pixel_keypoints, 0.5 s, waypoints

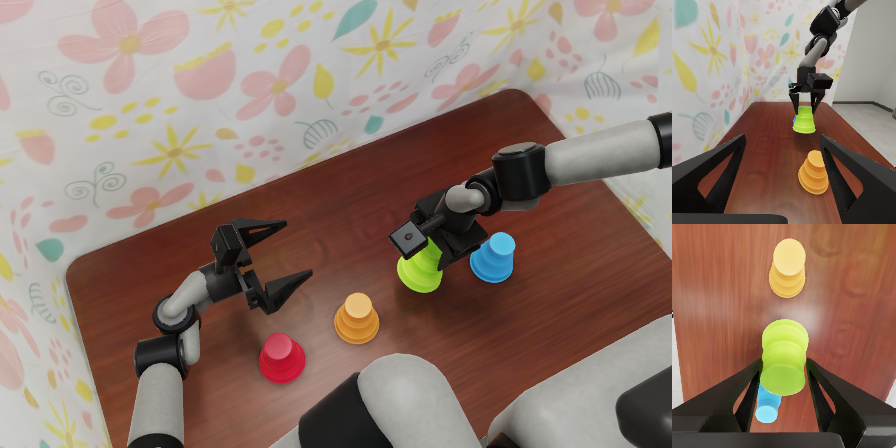R 154 45 935, -21 59 78, -56 -73 40, 54. L -65 38 866, 90 -38 23, 44 78 -45, 89. Camera 969, 0 -50 -87

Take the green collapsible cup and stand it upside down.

R605516531608590541580546537 L381586500473585499441494501
